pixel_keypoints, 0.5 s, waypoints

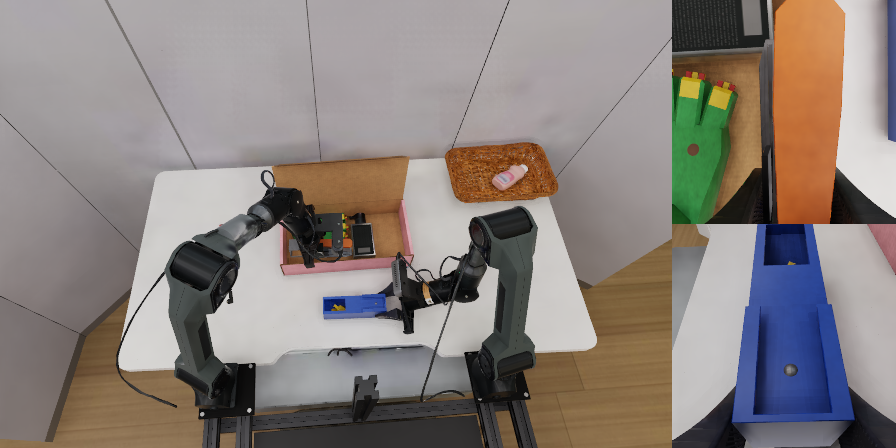R 113 209 1049, -82 30 49, -3 -88 48, 45. L -41 61 1037, 30 49 82, 3 85 -52, 31. Camera 1051, -2 -48 -88

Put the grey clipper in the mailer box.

R587607500544627510544616490 L466490513481535517482524502
